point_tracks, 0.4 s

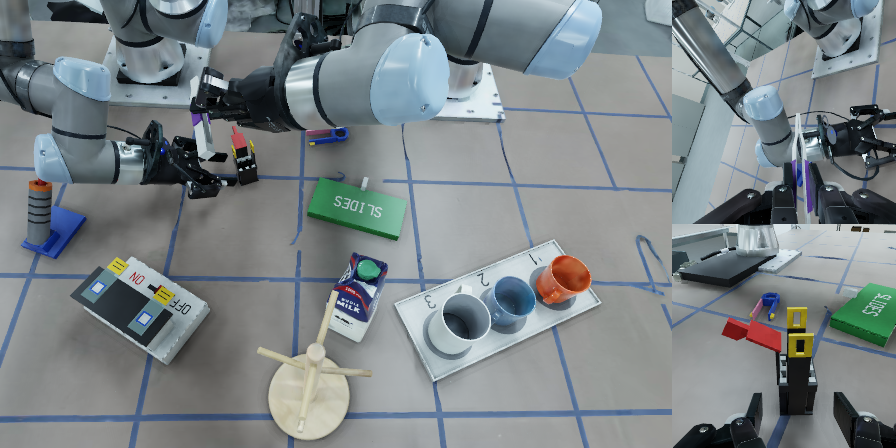R -221 -111 892, 75 -2 66, 41 80 -43, 63. L -173 -152 575, -81 -7 59, 56 20 80, 16. Camera 772, 8 -51 -86
0: (169.1, 165.8, 0.812)
1: (221.9, 154.9, 0.910)
2: (234.1, 185.2, 0.874)
10: (270.5, 99.5, 0.505)
11: (215.6, 114.0, 0.589)
12: (193.7, 102.7, 0.561)

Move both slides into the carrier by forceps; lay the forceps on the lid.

0: (178.5, 166.4, 0.822)
1: (229.6, 155.6, 0.920)
2: (242.0, 185.3, 0.884)
10: (270.5, 99.5, 0.505)
11: (211.0, 111.6, 0.583)
12: (198.8, 105.3, 0.567)
